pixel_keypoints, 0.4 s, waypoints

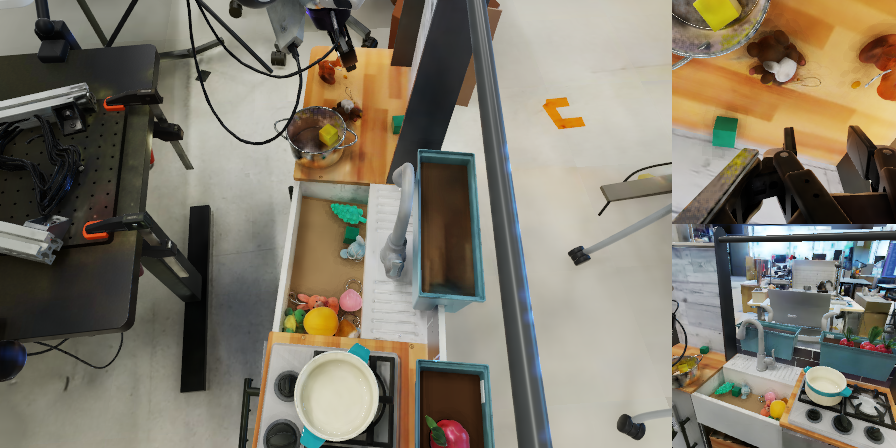R 21 -336 889, 26 34 90, -30 -86 41, 40. Camera 779, -1 -46 -89

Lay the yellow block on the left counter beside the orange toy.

R447308480484357488466335482
